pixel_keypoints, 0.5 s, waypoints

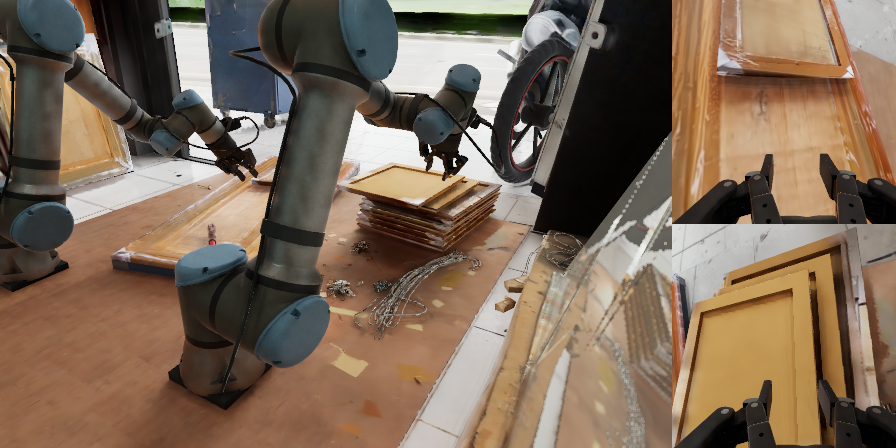R 277 -143 1230, 2 57 82, 74 55 -39, 50. L -283 -156 1455, 46 61 64, 87 -16 -47, 49. Camera 575, 0 -91 -41

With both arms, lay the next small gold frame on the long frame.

R608375500591414499610431501 L456363504486403490467410501
